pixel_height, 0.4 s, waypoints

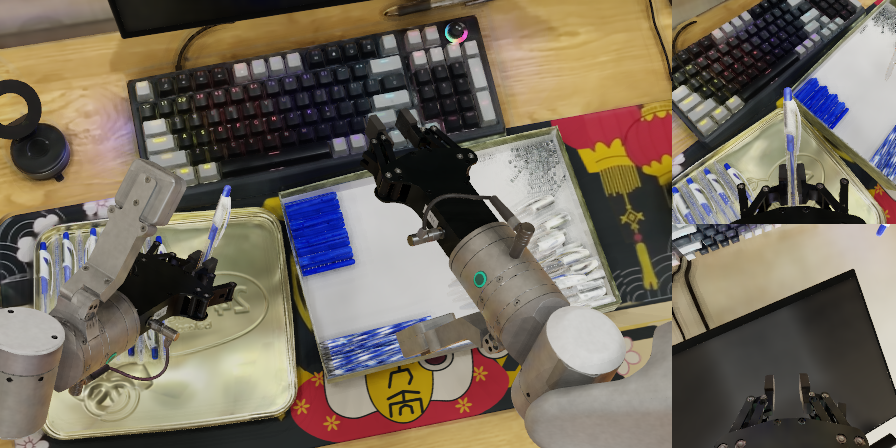R 49 834 377, -46 27 85, -87 -35 -35, 23. L -128 979 303, 43 71 56, 86 -12 -50, 8. Camera 1075, 0 94 33, 100 0 0

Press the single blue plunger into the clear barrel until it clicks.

R403128243500501500501 L212290077470500515492
